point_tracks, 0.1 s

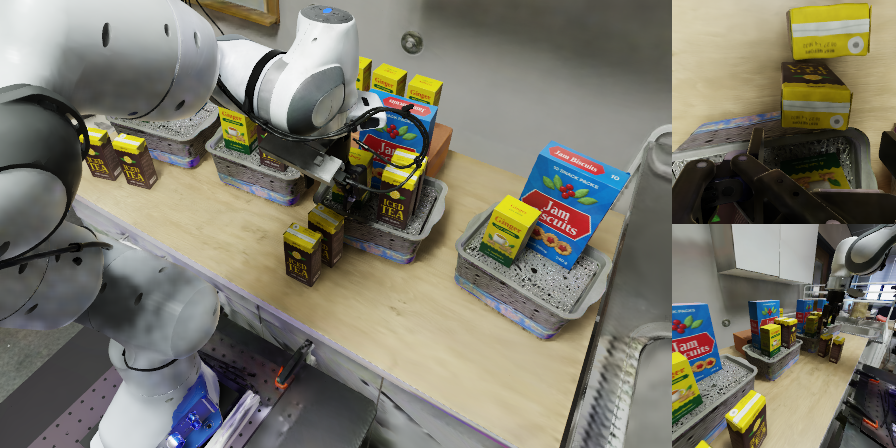R -14 -52 881, -1 64 77, -81 -45 37, 85. Camera 790, 2 -68 -73
0: (327.9, 146.4, 0.789)
1: (351.6, 208.5, 0.862)
2: (305.9, 184.0, 0.900)

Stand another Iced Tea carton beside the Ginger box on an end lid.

0: (322.7, 155.0, 0.795)
1: (347.9, 215.8, 0.867)
2: (303.4, 191.1, 0.908)
